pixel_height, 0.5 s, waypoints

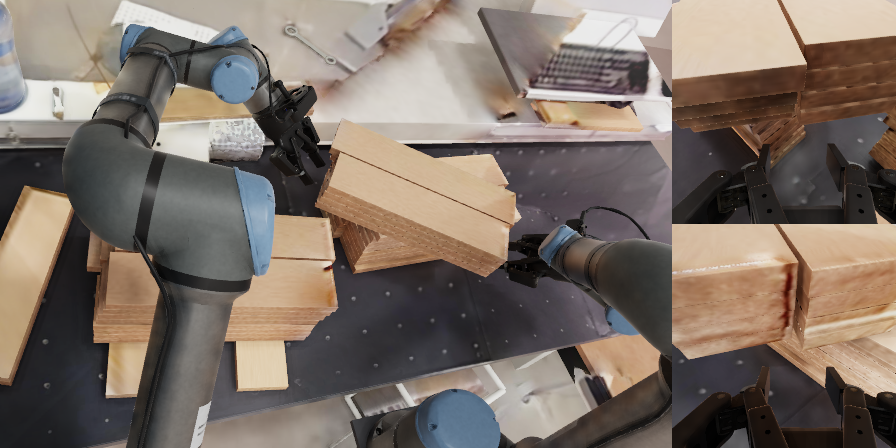R 661 877 641, -69 61 38, 48 -1 88, 53. L 244 874 757, 74 59 -33, -41 0 -91, 53. Camera 1007, 26 78 57, 95 -32 0

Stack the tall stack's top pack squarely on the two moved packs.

R491251124501502504501 L321179125499502497499
